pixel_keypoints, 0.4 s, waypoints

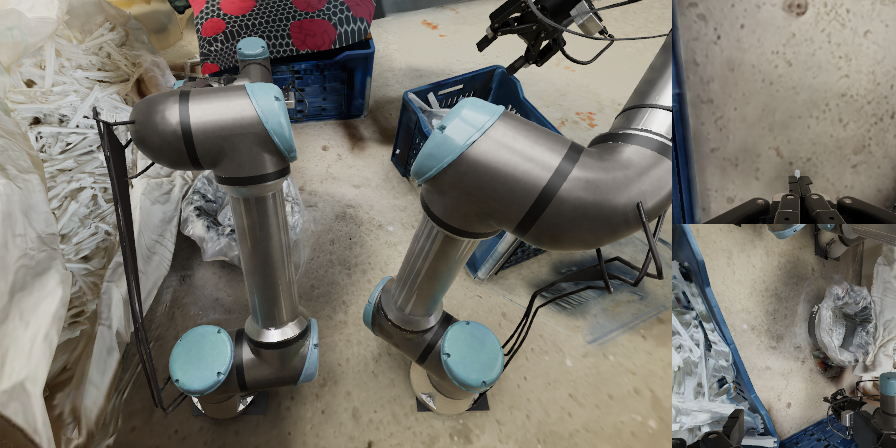R 301 -312 761, -59 43 68, -81 -29 -51, 88. L -204 -255 1213, -1 53 85, 3 85 -53, 3. Camera 934, 1 -53 -85

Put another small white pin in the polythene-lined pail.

R715183500671277498639237502 L412310321420368339422363336
